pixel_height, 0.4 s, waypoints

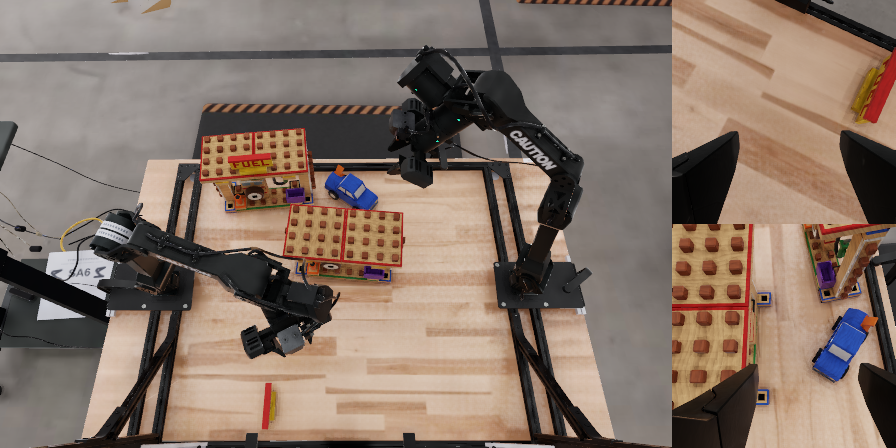R 108 693 463, -55 84 3, 8 2 100, 53. L -97 877 123, 20 88 -43, -90 -1 -44, 53. Camera 1050, -1 91 42, 100 1 0

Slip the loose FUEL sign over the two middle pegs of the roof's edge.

R393159357500500500499 L266389072497554498499
